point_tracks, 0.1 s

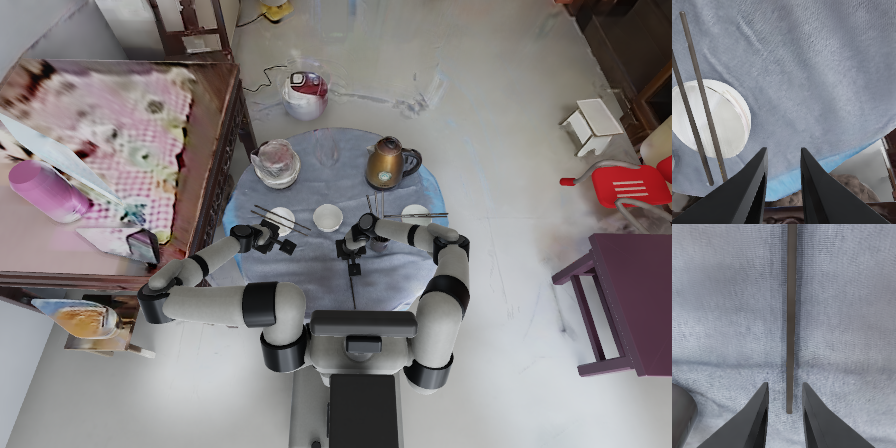R 52 122 1322, 0 47 88, -99 11 -5, 21. L -226 65 1231, 6 29 96, -43 87 -24, 20. Camera 1279, 0 -48 -88
0: (351.1, 243.1, 1.216)
1: (355.5, 256.2, 1.323)
2: (344.5, 257.5, 1.321)
10: (261.6, 233.8, 1.116)
11: (267.7, 248.1, 1.226)
12: (273.3, 237.8, 1.236)

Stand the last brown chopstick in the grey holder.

0: (350.9, 243.5, 1.216)
1: (355.3, 256.7, 1.323)
2: (344.1, 258.0, 1.320)
10: (261.6, 233.8, 1.116)
11: (267.7, 248.1, 1.226)
12: (273.2, 237.8, 1.236)
